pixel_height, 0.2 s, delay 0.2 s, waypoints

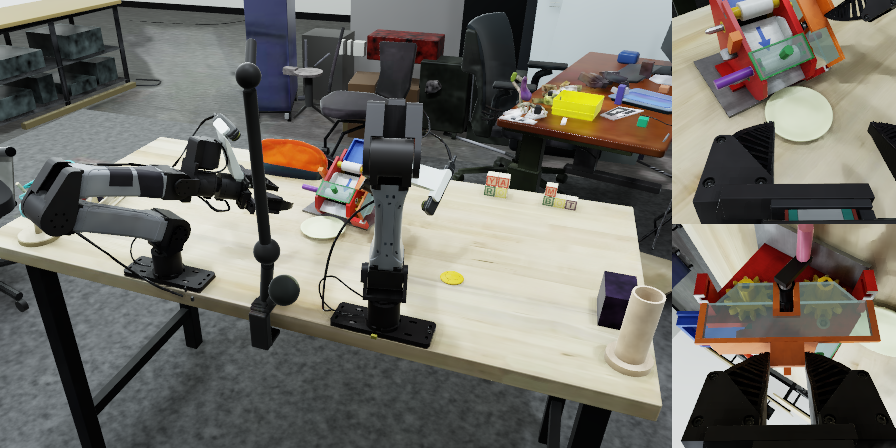R 86 601 1299, -20 70 69, -43 57 -70, 32. L -131 609 1234, 86 32 39, 42 -2 -91, 93. Camera 740, 0 49 87, 100 0 0

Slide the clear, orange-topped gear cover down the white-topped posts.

R371179136499500499468 L281193131500500500501
